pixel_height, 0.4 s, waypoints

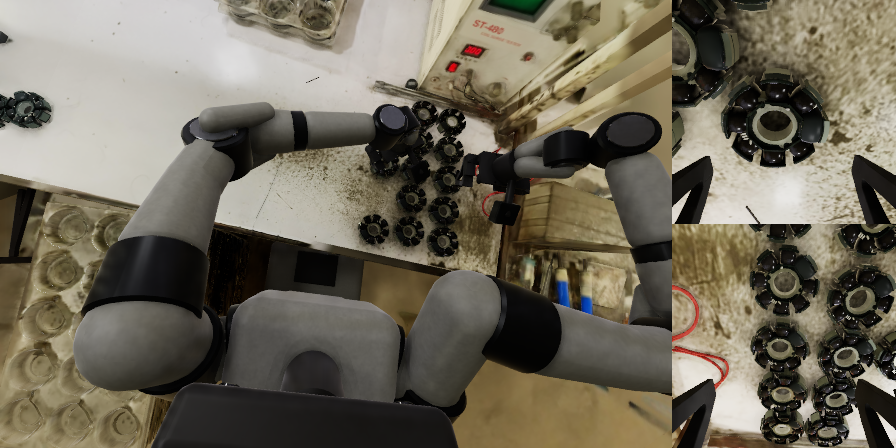R 374 567 180, 0 100 0, -99 0 13, 89. L 194 669 282, 0 100 -1, -85 -1 -52, 89. Base. Camera 742, 8 99 14, 100 -8 0

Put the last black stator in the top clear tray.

R478183176500500500501 L387157065501500501501 B500500500
